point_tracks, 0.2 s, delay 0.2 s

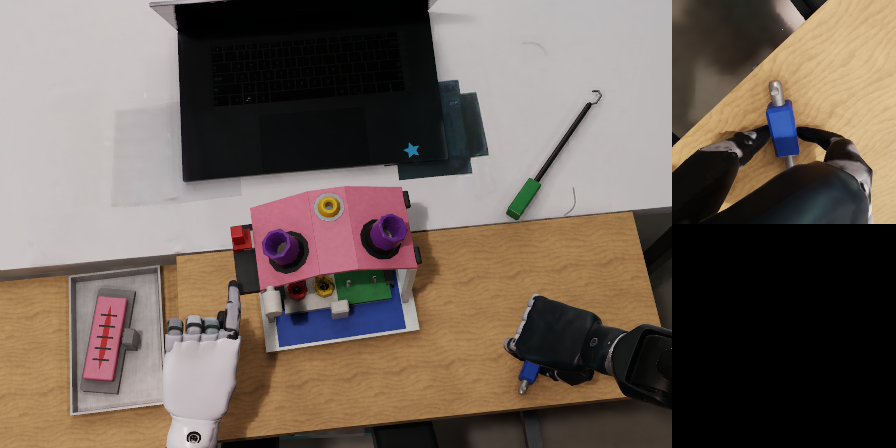R 251 179 1121, 0 43 90, -82 -52 24, 19, tips 10 93 161, 10 138 177, -5 100 117, -19 108 113, -38 117 111. L -126 94 1013, 10 -69 72, 30 -67 -68, 47, tips 10 97 159, 11 165 162, 26 112 111, 34 109 111, 57 108 108. Camera 1117, 0 -37 -93
0: (554.4, 333.9, 1.013)
1: (546.4, 372.5, 1.116)
2: (519.5, 355.4, 1.125)
3: (0.010, 0.093, 0.161)
4: (0.010, 0.138, 0.177)
5: (-0.005, 0.100, 0.117)
6: (-0.019, 0.108, 0.113)
7: (-0.038, 0.117, 0.111)
10: (205.5, 391.1, 0.927)
11: (233.0, 287.4, 0.991)
12: (220.5, 322.9, 1.036)
13: (0.010, 0.097, 0.159)
14: (0.011, 0.165, 0.162)
15: (0.026, 0.112, 0.111)
16: (0.034, 0.109, 0.111)
17: (0.057, 0.108, 0.108)

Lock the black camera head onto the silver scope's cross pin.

0: (555.0, 334.7, 1.014)
1: (540.7, 369.4, 1.119)
2: (527.0, 360.7, 1.124)
10: (193.4, 392.0, 0.929)
11: (220.6, 295.3, 1.008)
12: (221.7, 342.9, 1.048)
